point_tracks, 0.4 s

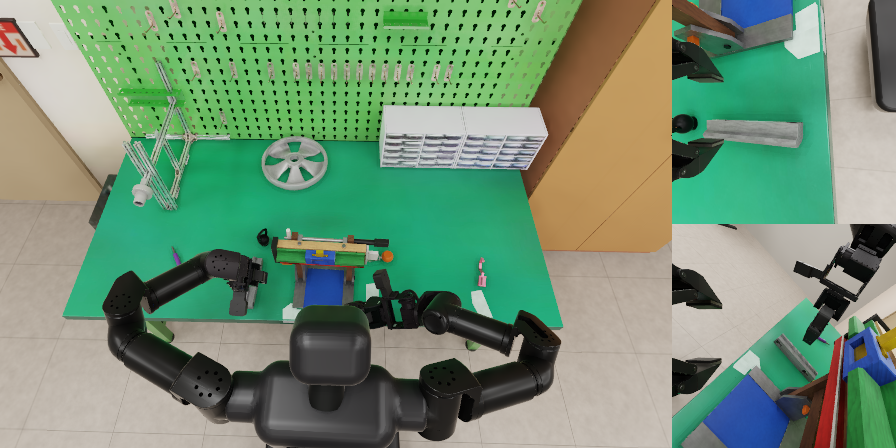R 23 279 1294, -87 11 48, 43 -29 85, 53. L -279 189 1422, 5 26 96, -100 -7 7, 61. Camera 1428, 0 -54 -84
0: (378.4, 312.5, 1.236)
1: (338.4, 318.5, 1.263)
2: (348.1, 307.4, 1.325)
10: (246.3, 273.7, 1.306)
11: (243.7, 277.7, 1.425)
12: (266.7, 279.6, 1.419)

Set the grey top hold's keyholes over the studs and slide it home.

0: (378.4, 312.4, 1.236)
1: (338.4, 318.5, 1.263)
2: (348.2, 307.4, 1.325)
10: (242.3, 274.9, 1.337)
11: (240.0, 279.6, 1.455)
12: (262.6, 281.3, 1.450)
